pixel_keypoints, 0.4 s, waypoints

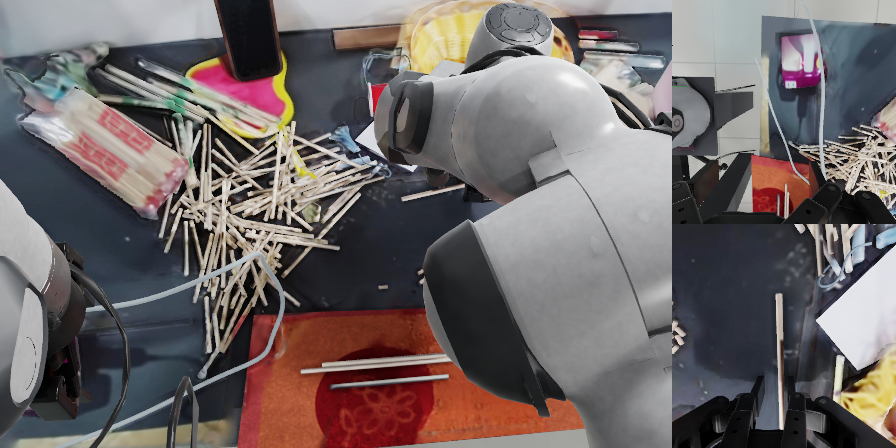R 186 -55 1137, 0 43 90, -22 -88 42, 27. L -243 122 772, 1 41 91, -9 -91 41, 88. Camera 1027, 0 -41 -91

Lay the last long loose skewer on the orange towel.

R645376502637464502627416503 L206632500250610500246774500
